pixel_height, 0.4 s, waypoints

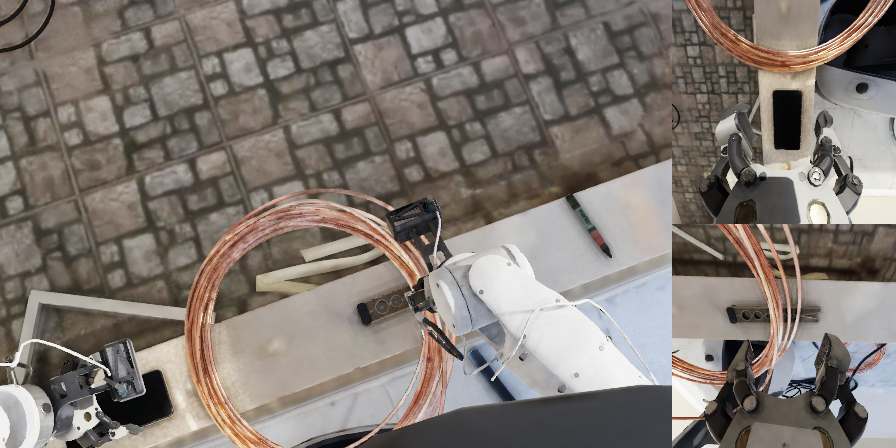R 146 1105 194, -7 98 20, 92 -1 39, 91. L -283 1086 45, 48 85 21, 35 3 -94, 86. Camera 1203, 0 97 25, 100 0 0

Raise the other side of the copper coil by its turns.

R440286097500500500499 L230352117502500488481
